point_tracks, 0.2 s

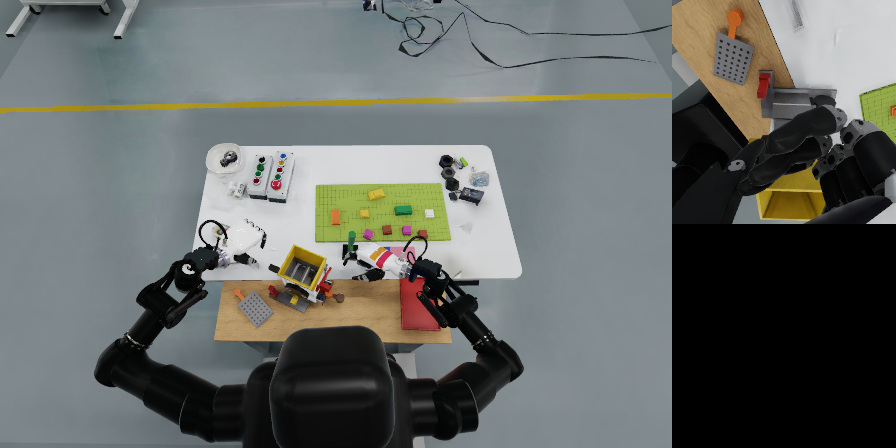R 41 142 1055, -83 53 18, -54 -84 3, 40, tips -71 107 181, -80 175 201, -69 120 145, -87 120 134, -108 124 126. L -228 87 1020, 30 55 78, 38 -82 43, 38, tips -1 137 172, 4 198 183, 17 143 132, 32 153 122, 53 161 116. Camera 1193, 0 -45 -89
0: (383.3, 250.4, 1.033)
1: (354.9, 279.3, 1.054)
2: (344.1, 262.4, 1.056)
3: (-0.071, 0.107, 0.181)
4: (-0.080, 0.175, 0.201)
5: (-0.069, 0.120, 0.145)
6: (-0.087, 0.120, 0.134)
7: (-0.108, 0.124, 0.126)
10: (236.6, 231.8, 0.927)
11: (262.8, 245.3, 1.033)
12: (253.3, 262.2, 1.008)
13: (-0.001, 0.137, 0.172)
14: (0.004, 0.198, 0.183)
15: (0.017, 0.143, 0.132)
16: (0.032, 0.153, 0.122)
17: (0.053, 0.161, 0.116)

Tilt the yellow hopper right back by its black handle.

0: (383.8, 224.7, 1.033)
1: (359.7, 256.4, 1.064)
2: (348.1, 241.7, 1.072)
10: (246.9, 240.0, 0.911)
11: (272.3, 253.1, 1.017)
12: (262.9, 269.6, 0.994)
